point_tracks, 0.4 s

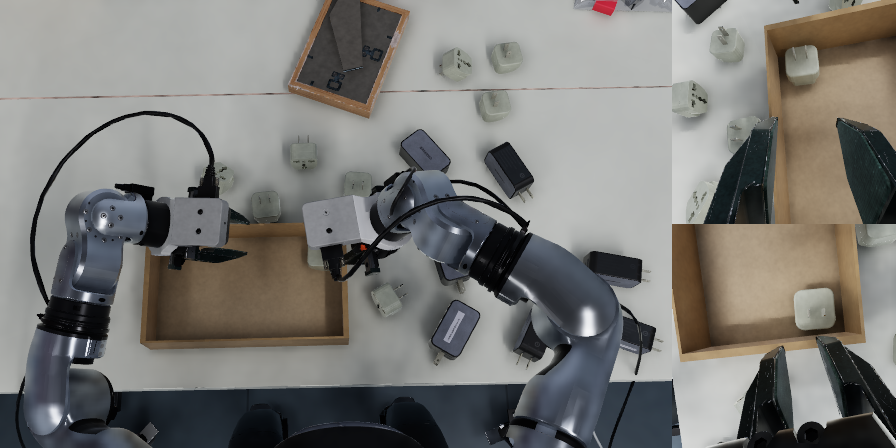R 12 31 863, -44 34 83, -17 -94 30, 20. L -113 15 846, 74 14 66, -7 99 -13, 32. Camera 917, 0 -31 -95
0: (397.8, 214.3, 0.763)
1: (348.9, 266.2, 0.857)
2: (343.2, 234.1, 0.869)
10: (145.4, 222.9, 0.767)
11: (237.4, 259.4, 0.842)
12: (241.2, 215.0, 0.849)

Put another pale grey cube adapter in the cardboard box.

0: (421.2, 223.7, 0.755)
1: (379.1, 280.0, 0.850)
2: (367.3, 249.1, 0.861)
10: (165.0, 201.2, 0.765)
11: (235.6, 247.9, 0.858)
12: (250.9, 206.4, 0.859)
